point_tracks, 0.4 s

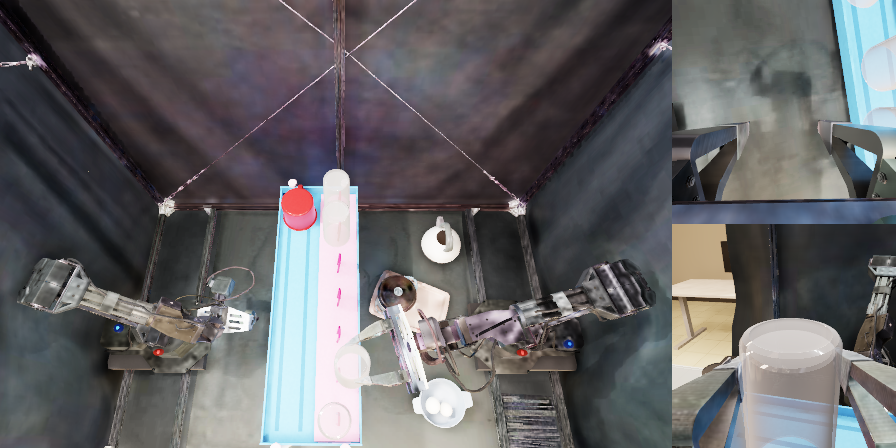R 34 242 706, -96 19 -21, -26 -87 41, 55. L -263 260 1132, 29 6 95, 95 5 -30, 62. Camera 1213, -1 -43 -90
0: (418.2, 344.4, 0.731)
1: (361.6, 383.6, 0.691)
2: (349.7, 340.5, 0.721)
10: (218.3, 324.0, 1.018)
11: (255.7, 318.2, 1.120)
12: (229.9, 314.6, 1.144)

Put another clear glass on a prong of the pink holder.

0: (396.9, 353.3, 0.773)
1: (341.4, 386.5, 0.734)
2: (332.9, 353.2, 0.758)
10: (218.2, 324.0, 1.018)
11: (255.7, 318.2, 1.120)
12: (229.9, 314.6, 1.144)
